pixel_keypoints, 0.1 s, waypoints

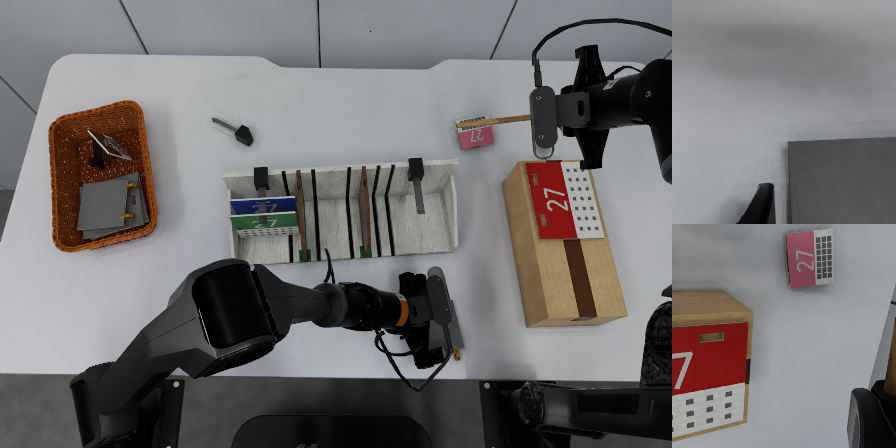R 329 -162 703, -6 -14 99, -12 -98 -14, 16. L 183 172 840, 71 21 68, 13 90 -42, 99. Camera 877, 1 -37 -93

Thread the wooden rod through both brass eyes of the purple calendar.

R773323501722346500722325503 L560640503610702502594599505
